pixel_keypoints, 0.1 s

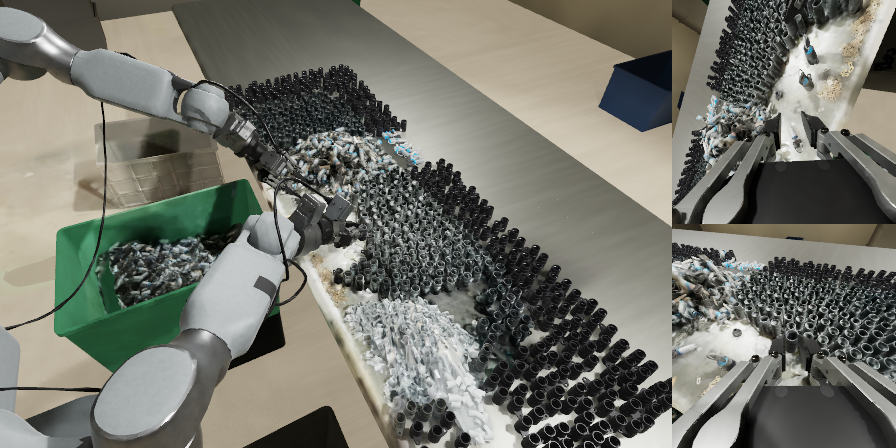R 57 11 944, 58 -2 81, 70 51 -50, 20. L -85 -82 1020, 63 53 57, -55 82 -15, 27. Camera 765, 0 -70 -72

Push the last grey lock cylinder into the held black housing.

R494510500521505495528511506 L430407510460465500470439515
